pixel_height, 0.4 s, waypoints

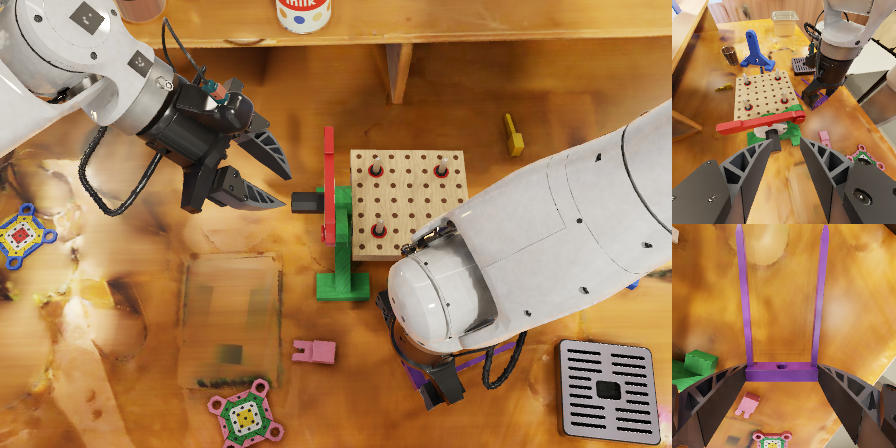R 83 734 158, -5 100 -3, 40 -1 -91, 75. L -63 582 310, 66 74 -14, -20 0 -98, 42. Camera 784, 0 91 42, 100 0 0

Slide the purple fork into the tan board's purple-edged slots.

R426331131500538498460 L277188164500476501501
